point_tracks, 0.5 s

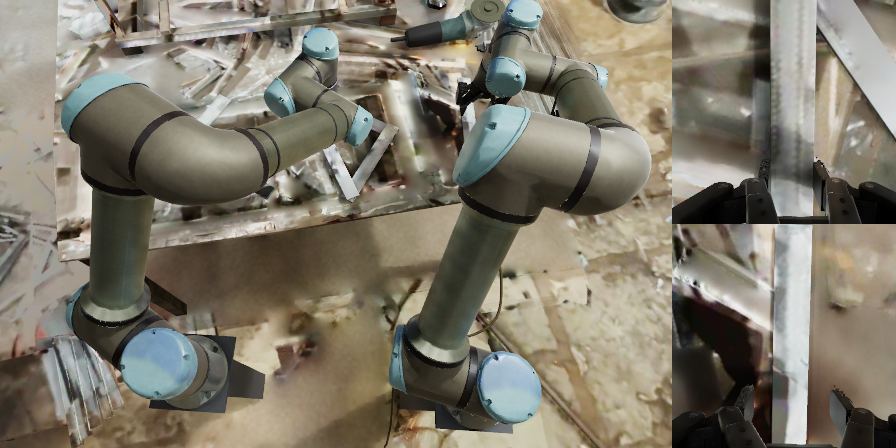R 374 -304 1163, -1 39 92, 100 2 0, 64. L -37 -249 1174, -1 39 92, 92 -36 16, 36. Camera 1017, 1 -39 -92
0: (490.4, 80.1, 1.053)
1: (459.6, 110.8, 1.163)
2: (490.8, 111.5, 1.163)
10: (321.3, 104.0, 1.063)
11: (331.8, 129.1, 1.178)
12: (312.6, 135.7, 1.170)

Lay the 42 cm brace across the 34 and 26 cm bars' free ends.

0: (484.5, 99.6, 1.093)
1: (455.3, 127.5, 1.204)
2: (485.5, 128.1, 1.204)
10: (321.1, 106.1, 1.071)
11: (326.3, 132.7, 1.183)
12: (317.8, 135.6, 1.179)
